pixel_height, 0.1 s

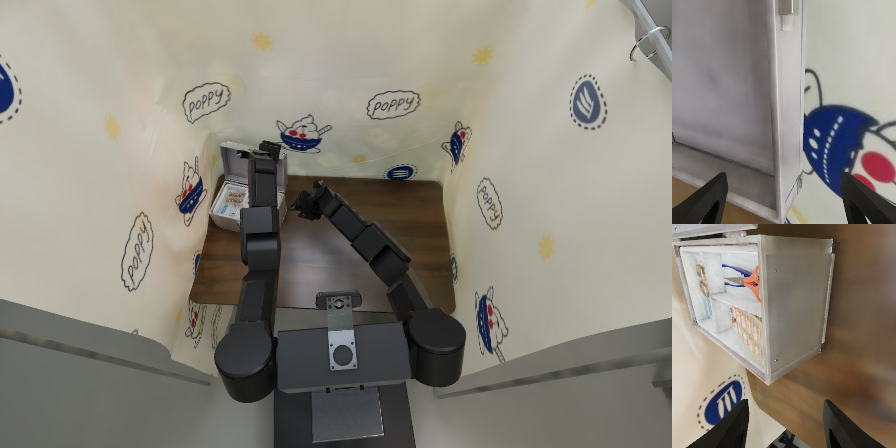R -151 1124 664, -71 70 12, 68 71 -18, 44. L -226 1021 834, 17 69 71, 20 -72 66, 70. Camera 1296, 0 88 48, 100 0 0

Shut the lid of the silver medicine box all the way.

R296211173500500500501 L277159251496499498501
